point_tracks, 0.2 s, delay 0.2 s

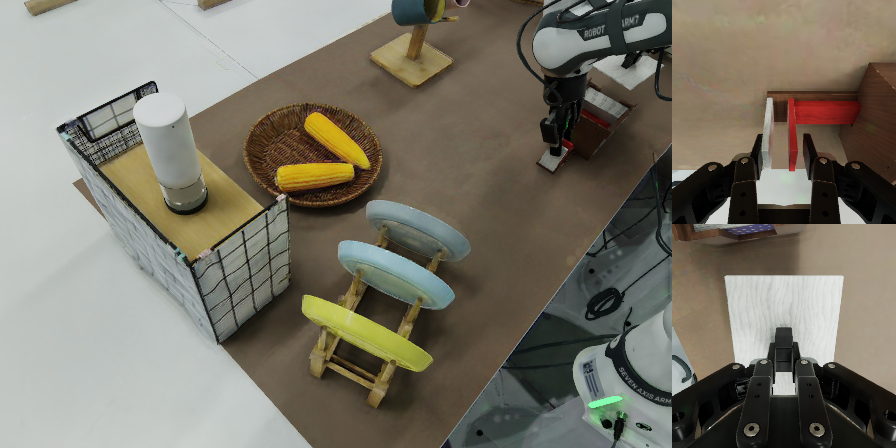R 693 -391 1077, 0 54 84, -61 -67 43, 16. L 473 -164 975, 23 76 60, 70 -56 44, 39. Camera 732, 7 -57 -82
0: (664.7, 7.7, 0.976)
1: (641.0, 59.8, 1.069)
2: (627.2, 51.9, 1.085)
10: (564.3, 92.7, 0.902)
11: (567.3, 139.1, 0.988)
12: (553.8, 152.9, 0.961)

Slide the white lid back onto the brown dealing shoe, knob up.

0: (675.6, 15.7, 0.963)
1: (646.4, 66.1, 1.060)
2: (638.6, 61.5, 1.068)
10: (564.3, 92.7, 0.902)
11: (567.2, 139.1, 0.988)
12: (553.8, 152.8, 0.962)
